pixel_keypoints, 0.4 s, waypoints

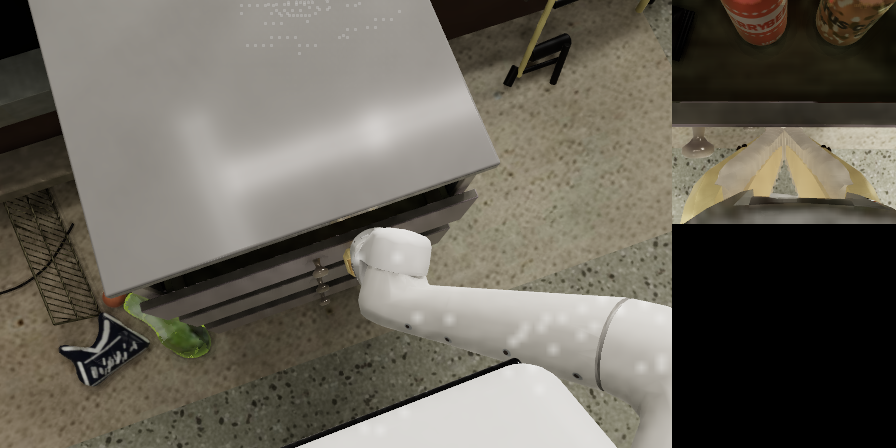R 45 39 1027, -13 -12 98, 94 -32 8, 0. Camera 830, 0 -23 -97

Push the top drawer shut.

R539549502520534502531528502
